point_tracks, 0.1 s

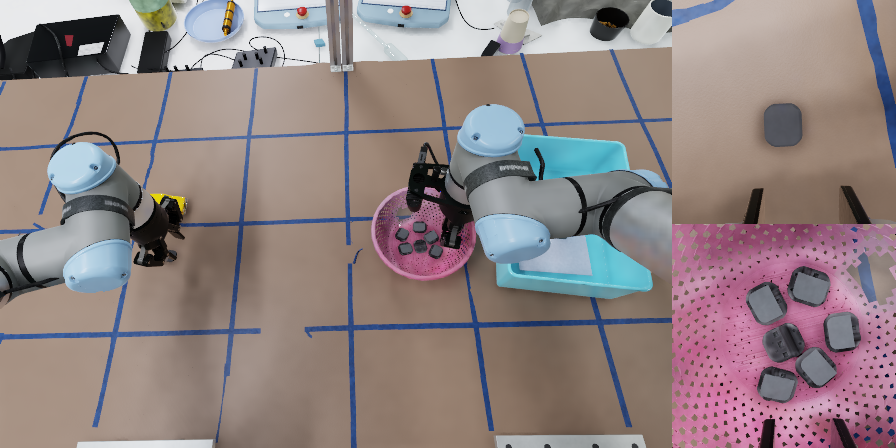R 218 15 783, 5 42 90, 25 -88 40, 34. L -332 45 817, 2 39 92, 24 -90 37, 42. Camera 806, -5 -42 -91
0: (461.0, 202.9, 0.674)
1: (445.1, 244.0, 0.772)
2: (448.8, 219.7, 0.793)
10: (147.0, 223.1, 0.706)
11: (179.9, 232.2, 0.829)
12: (168.0, 260.1, 0.805)

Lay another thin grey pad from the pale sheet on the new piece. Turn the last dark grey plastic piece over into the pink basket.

0: (475.0, 197.2, 0.658)
1: (452.7, 238.7, 0.758)
2: (463.6, 216.3, 0.776)
10: (143.6, 223.8, 0.717)
11: (177.1, 234.1, 0.839)
12: (165.5, 261.6, 0.814)
